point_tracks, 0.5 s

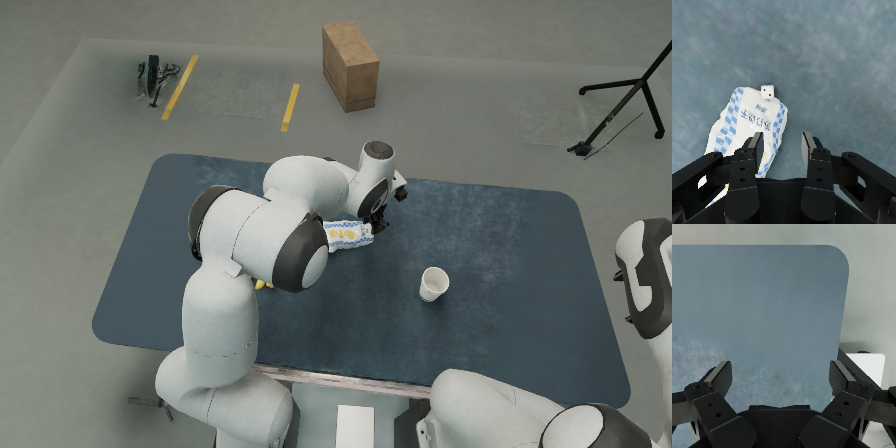R 620 160 859, -1 51 86, -7 85 -51, 85. L 103 2 1193, 1 53 85, 54 71 -45, 36. Camera 1130, 1 -51 -86
0: (665.1, 276.1, 0.756)
1: (618.1, 276.1, 0.886)
2: (632.8, 322.7, 0.832)
10: (373.1, 201.7, 1.091)
11: (376.0, 231.5, 1.181)
12: (365.2, 218.2, 1.205)

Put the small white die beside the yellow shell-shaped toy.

10: (374.8, 198.4, 1.120)
11: (376.9, 227.3, 1.211)
12: (365.8, 214.6, 1.234)
